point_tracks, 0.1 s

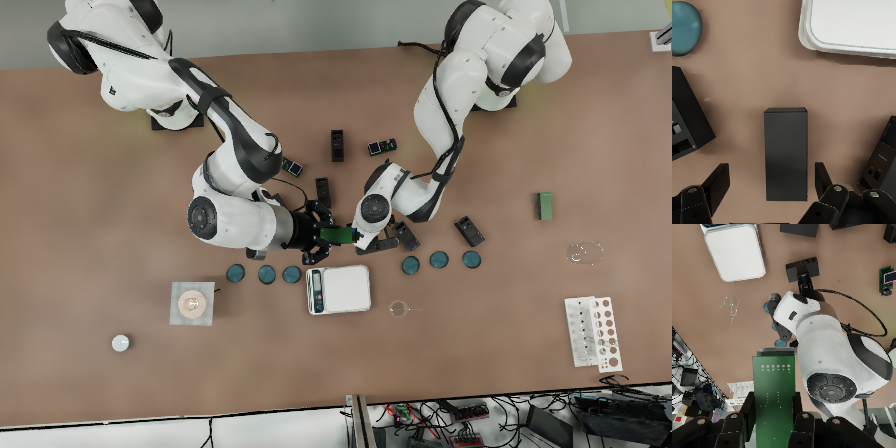R -3 25 1032, 61 10 79, 3 -99 10, 35. L 104 11 1456, 2 12 99, -98 20 0, 74. Camera 1525, 0 -11 -99
0: (298.1, 230.6, 0.938)
1: (334.3, 247.8, 1.029)
2: (335.0, 223.0, 1.035)
10: (371.3, 222.7, 1.337)
11: (354.6, 230.6, 1.456)
12: (384.0, 224.4, 1.456)

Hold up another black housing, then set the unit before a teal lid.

0: (298.1, 230.5, 0.938)
1: (334.6, 239.9, 1.031)
2: (334.8, 230.9, 1.033)
10: (368.1, 225.1, 1.358)
11: (350.9, 232.1, 1.476)
12: (380.1, 226.5, 1.478)
